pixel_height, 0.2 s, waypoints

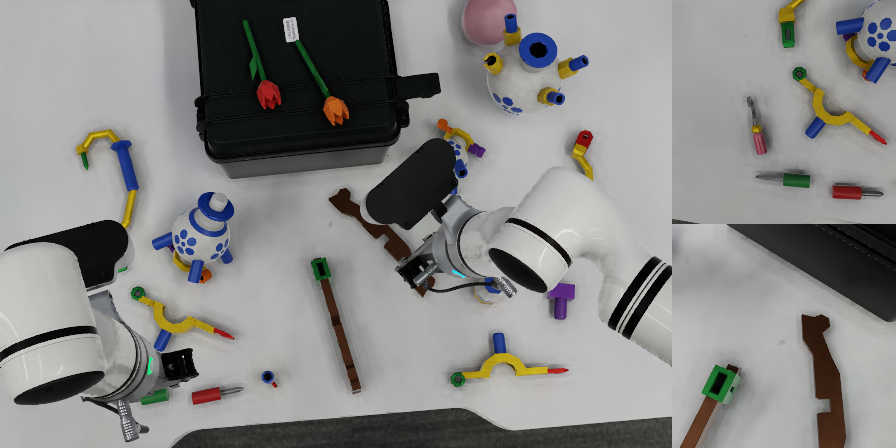R 95 915 219, -17 97 19, 73 0 68, 33. L -169 813 70, 0 100 1, 96 0 29, 21. Camera 977, 0 96 27, 100 0 0

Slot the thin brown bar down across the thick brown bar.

R407247045500500501499 L158381164500500500501
